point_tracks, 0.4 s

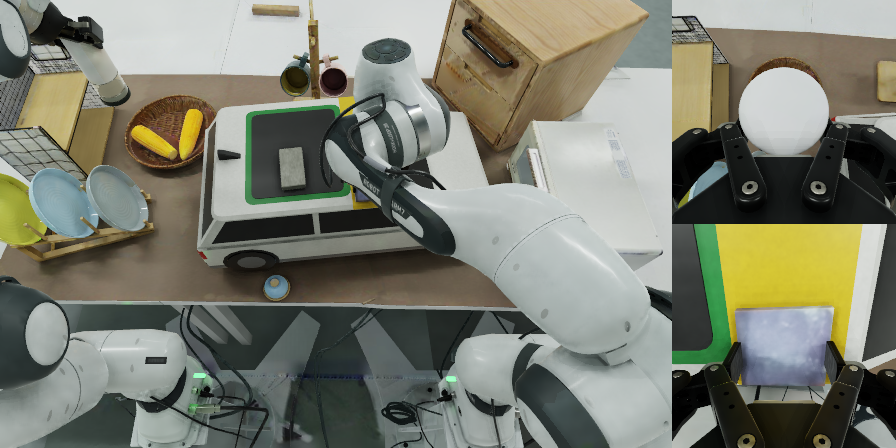R 75 -80 873, 2 48 88, 100 -9 3, 69. L -499 -355 804, -1 -11 99, 100 -4 1, 62. Camera 979, -2 -48 -88
0: (375.1, 150.9, 0.767)
1: (350.6, 188.2, 0.872)
2: (391.9, 184.7, 0.874)
10: (39.2, 20.3, 0.685)
11: (103.5, 43.1, 0.804)
12: (61.8, 44.6, 0.804)

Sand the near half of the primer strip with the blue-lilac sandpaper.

0: (371.7, 126.5, 0.794)
1: (357.5, 165.0, 0.898)
2: (379.8, 163.1, 0.899)
10: (39.3, 20.3, 0.685)
11: (93.3, 43.5, 0.804)
12: (72.1, 44.2, 0.804)
